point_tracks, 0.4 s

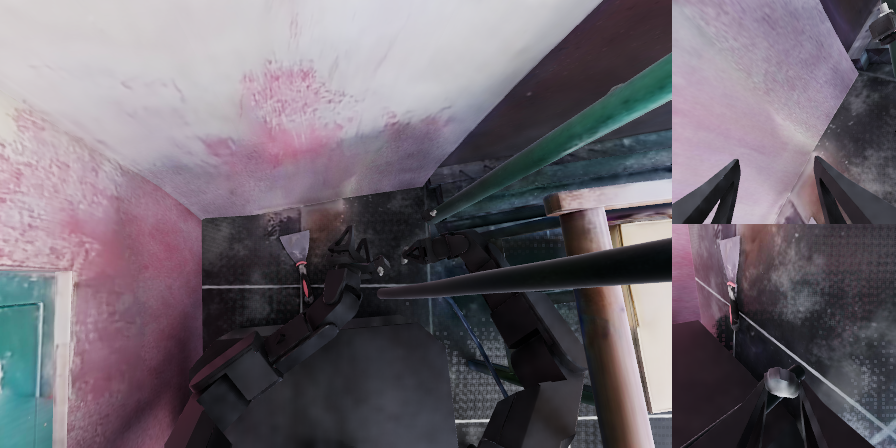R 204 85 1012, -70 24 67, 67 -10 74, 25. L 49 30 871, 23 -82 53, 61 54 58, 55. Camera 1138, 4 -16 -99
0: (448.1, 245.9, 0.932)
1: (404.7, 255.9, 0.996)
2: (413.1, 253.3, 1.029)
10: (345.7, 281.4, 0.808)
11: (365.2, 244.4, 0.893)
12: (347.2, 228.0, 0.849)

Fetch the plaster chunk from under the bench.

0: (439.7, 233.0, 0.883)
1: (394.7, 235.4, 0.953)
2: (401.0, 237.3, 0.974)
10: (358.5, 279.6, 0.811)
11: (376.8, 242.9, 0.896)
12: (359.2, 226.3, 0.852)
